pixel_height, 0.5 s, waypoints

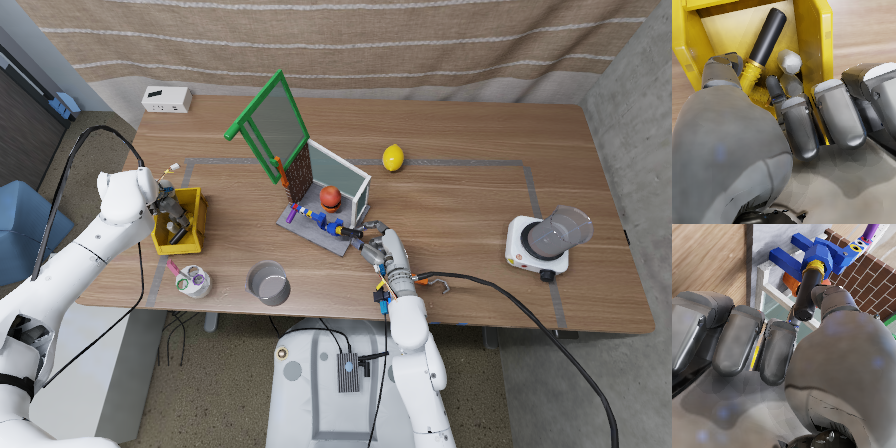R 34 762 332, -78 43 45, -61 -38 -70, 16, tips -51 -150 234, -50 -175 235, -26 -143 137, -5 -145 133, 14 -152 126. L -429 812 386, 3 88 -47, -66 37 65, 31, tips -61 148 217, -60 189 218, -29 154 120, -8 155 117, 11 162 110. Camera 863, -2 91 42, 100 2 0

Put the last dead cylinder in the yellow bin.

R353235099487506507494t499501500i500501500l500500500 L176217083501500500503t500500500i500499500m500500500
